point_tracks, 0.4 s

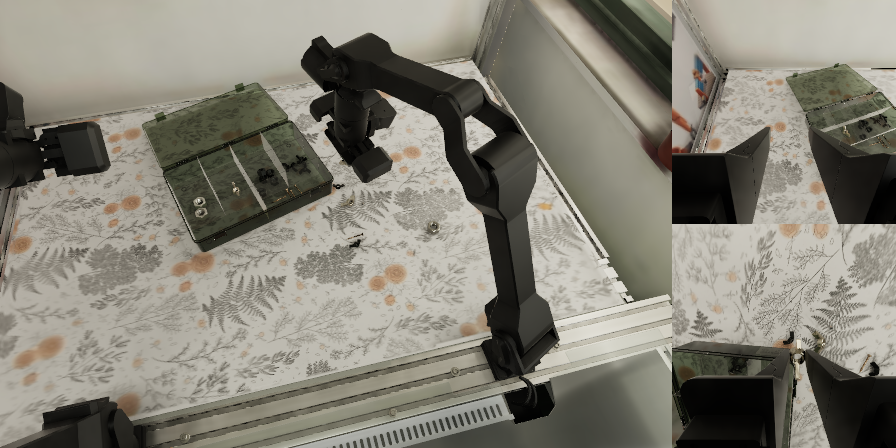R 22 -126 813, -2 42 91, 53 77 -35, 12. L -390 -97 578, -16 -25 95, 98 -17 12, 35. Camera 716, 0 -54 -84
0: (350.7, 117.7, 0.704)
1: (342.9, 152.5, 0.819)
2: (351.8, 164.4, 0.807)
10: (-2.2, 163.3, 0.463)
11: (72.2, 150.0, 0.581)
12: (29.5, 156.1, 0.575)

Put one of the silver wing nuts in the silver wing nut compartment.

0: (322.7, 121.4, 0.711)
1: (313.9, 154.2, 0.823)
2: (322.2, 159.8, 0.821)
10: (-2.2, 163.2, 0.463)
11: (72.1, 150.0, 0.581)
12: (29.6, 156.1, 0.575)
